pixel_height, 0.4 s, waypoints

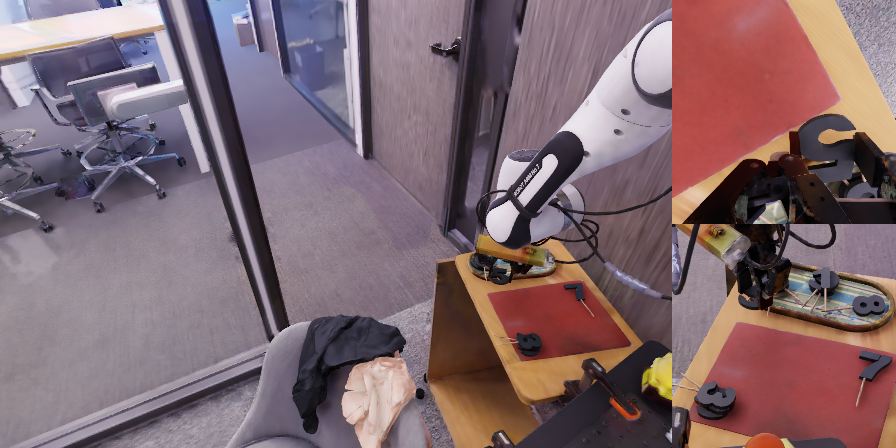R 337 780 691, 0 100 -1, -89 0 45, 44. Camera 839, -6 64 77, 100 10 0

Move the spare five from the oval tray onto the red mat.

R505296039500586500459
